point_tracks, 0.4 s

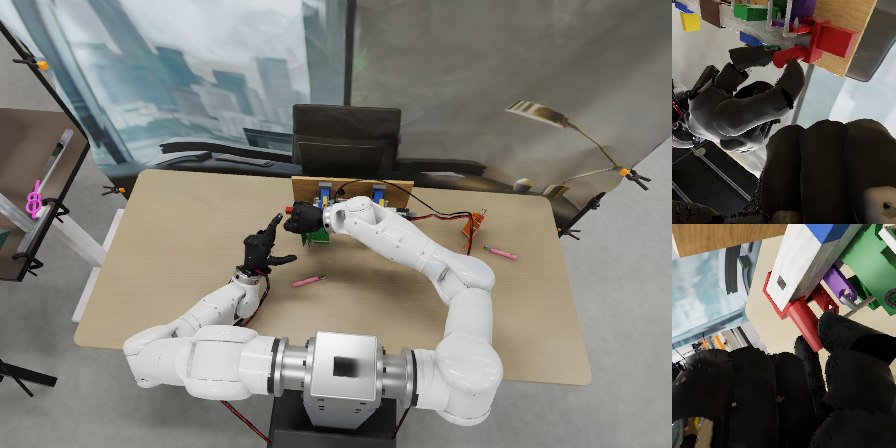R -118 -9 1218, -18 9 98, 96 22 16, 12, tips -15 -142 199, -13 -156 193, -21 -125 110, -6 -125 109, 8 -117 98. L -146 29 1167, 92 -33 19, -28 -92 -27, 92, tips -69 79 201, -51 214 202, -19 123 108, -9 124 93, 8 116 92. Camera 1262, 2 -50 -86
0: (301.1, 217.0, 1.100)
1: (292.5, 220.0, 1.215)
2: (302.6, 222.2, 1.220)
3: (-0.015, -0.142, 0.199)
4: (-0.013, -0.156, 0.193)
5: (-0.021, -0.125, 0.110)
6: (-0.006, -0.125, 0.109)
7: (0.008, -0.117, 0.098)
10: (246.7, 247.9, 1.144)
11: (280.2, 215.9, 1.152)
12: (292.2, 251.1, 1.182)
13: (-0.069, 0.079, 0.201)
14: (-0.051, 0.214, 0.202)
15: (-0.019, 0.123, 0.108)
16: (-0.009, 0.124, 0.093)
17: (0.008, 0.116, 0.092)

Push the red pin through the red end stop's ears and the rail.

0: (301.2, 217.0, 1.100)
1: (290.6, 219.5, 1.214)
2: (304.4, 222.6, 1.221)
3: (-0.015, -0.142, 0.200)
10: (246.7, 247.8, 1.144)
11: (280.1, 215.7, 1.152)
12: (292.2, 251.2, 1.182)
13: (-0.068, 0.080, 0.201)
14: (-0.050, 0.214, 0.202)
